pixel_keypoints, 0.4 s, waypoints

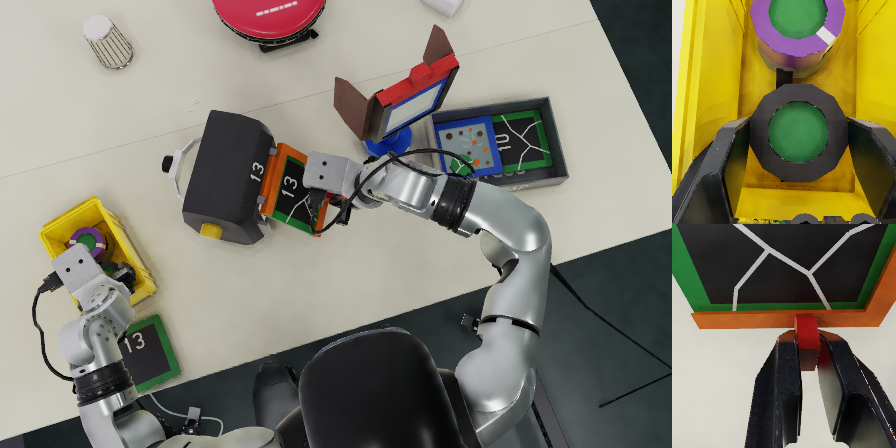R -3 -41 908, -48 10 87, 21 -95 22, 10. L -355 85 914, -33 -24 91, 81 -57 14, 54. Camera 955, 0 -24 -97

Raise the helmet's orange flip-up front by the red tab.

R540442500497469501499451499 L273624503295564503256603504
